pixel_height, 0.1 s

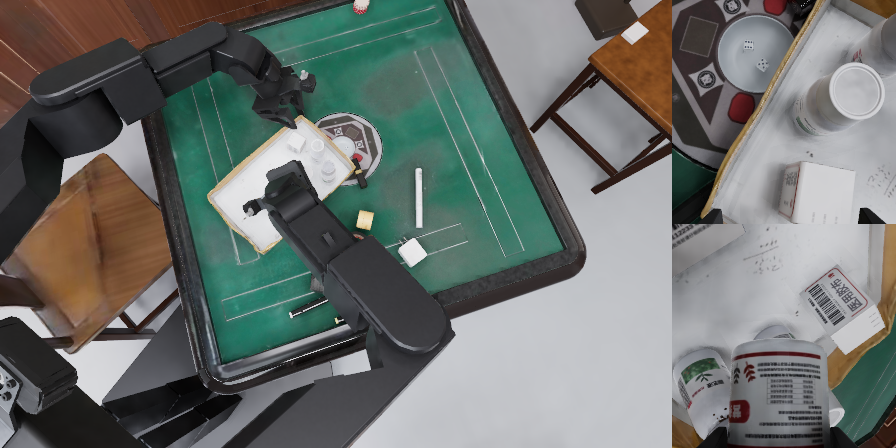R -88 808 323, 6 76 65, -42 -57 71, 36. L -98 795 458, 45 87 -20, -28 -7 -96, 50. Camera 926, -1 97 26, 100 1 0

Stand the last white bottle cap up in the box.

R294171114503487484495 L296116131500500500501
